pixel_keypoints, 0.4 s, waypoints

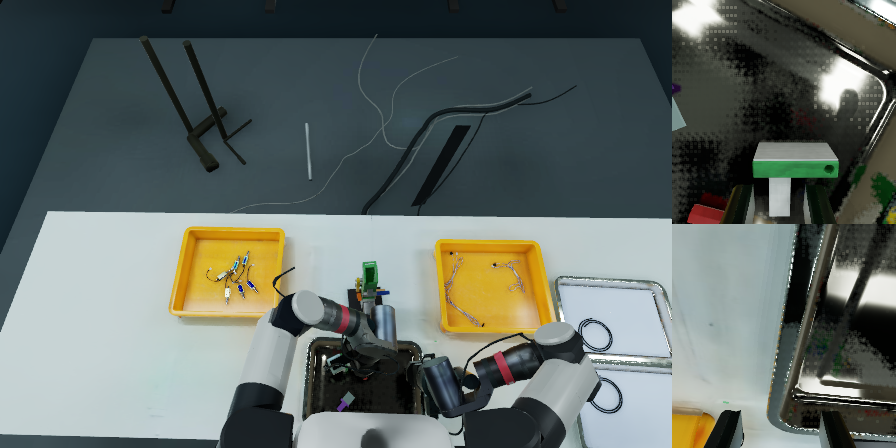R 250 417 1176, -1 17 99, -99 10 -3, 44. L 45 412 1221, -30 56 77, -43 -80 41, 28. Camera 1309, -2 -45 -89

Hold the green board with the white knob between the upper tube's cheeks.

R596727500598713500574717500 L527689512510698509516716512
